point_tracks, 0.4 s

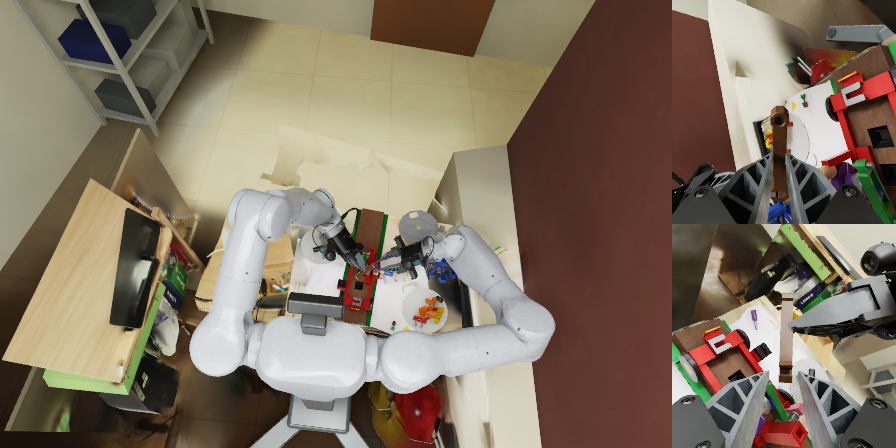R 143 127 1228, -83 29 48, -41 -90 -16, 22. L 87 137 1226, 58 76 29, -53 9 84, 9. Camera 1355, 2 -48 -88
0: (416.7, 254.7, 1.170)
1: (384.1, 270.3, 1.231)
2: (378.8, 258.5, 1.224)
10: (341.6, 239.1, 1.191)
11: (360.8, 267.6, 1.238)
12: (366.3, 267.7, 1.214)

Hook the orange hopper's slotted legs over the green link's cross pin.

0: (423.0, 252.9, 1.160)
1: (389.8, 268.3, 1.222)
2: (384.6, 256.3, 1.215)
10: (341.6, 239.1, 1.191)
11: (361.7, 267.6, 1.234)
12: (365.4, 267.7, 1.217)
